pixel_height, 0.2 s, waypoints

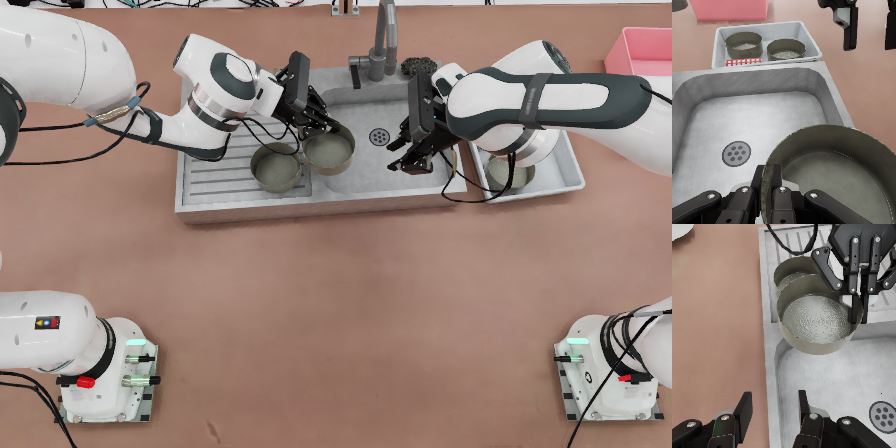R 111 811 461, -60 80 0, 2 1 100, 43. L -13 865 570, 77 64 -3, -4 1 -100, 11. Camera 1037, -1 93 36, 100 1 0

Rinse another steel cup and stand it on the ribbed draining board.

R413150223501497502499 L319114176499500500490
